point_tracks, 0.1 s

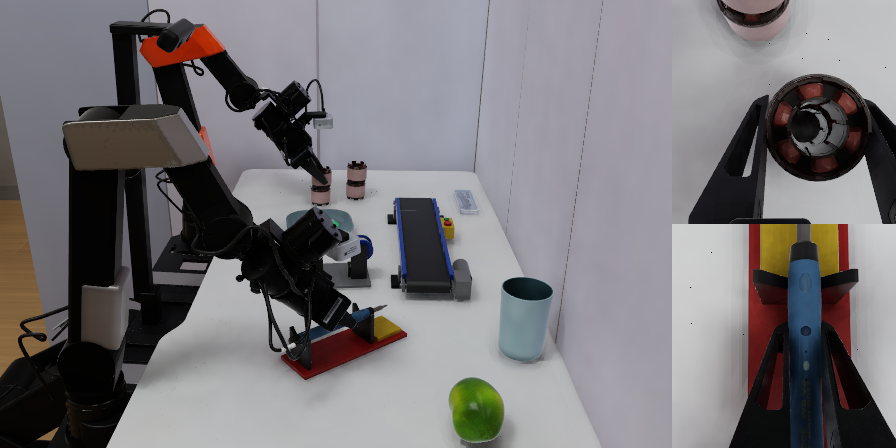R 17 142 1006, 58 48 66, 59 30 -75, 15. L -28 -106 1535, 65 69 32, 4 39 -92, 43. Camera 573, 0 -92 -40
0: (296.7, 286.4, 0.928)
1: (340.6, 316.1, 1.019)
2: (354.8, 325.7, 0.993)
10: (287.4, 137.5, 1.497)
11: (323.9, 181.5, 1.506)
12: (323.1, 172.2, 1.565)

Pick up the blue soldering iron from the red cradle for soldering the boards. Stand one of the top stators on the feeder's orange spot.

0: (296.5, 286.2, 0.928)
1: (343.5, 318.0, 1.014)
2: (351.7, 323.7, 0.999)
10: (287.4, 137.5, 1.497)
11: (323.8, 180.8, 1.510)
12: (323.1, 172.8, 1.561)
